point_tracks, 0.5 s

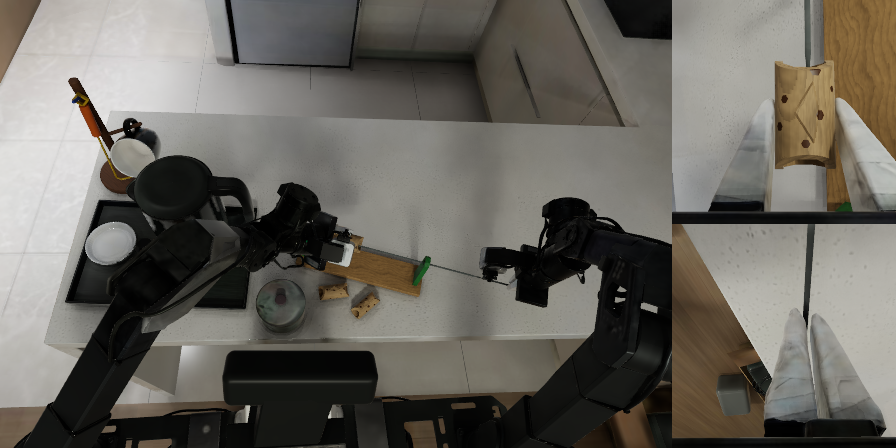R 351 120 842, -6 36 93, 25 -90 36, 3. L 20 35 867, 72 7 69, -24 96 15, 34. Camera 871, 9 -48 -87
0: (543.9, 268.4, 0.730)
1: (512.3, 289.9, 0.837)
2: (513.4, 279.0, 0.846)
10: (300.3, 238.2, 0.784)
11: (342.7, 253.6, 0.871)
12: (349.2, 228.5, 0.862)

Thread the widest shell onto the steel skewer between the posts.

0: (544.0, 268.4, 0.730)
1: (512.3, 289.2, 0.838)
2: (513.3, 279.6, 0.845)
10: (334.9, 249.0, 0.780)
11: (374.1, 263.4, 0.867)
12: (380.8, 239.4, 0.859)
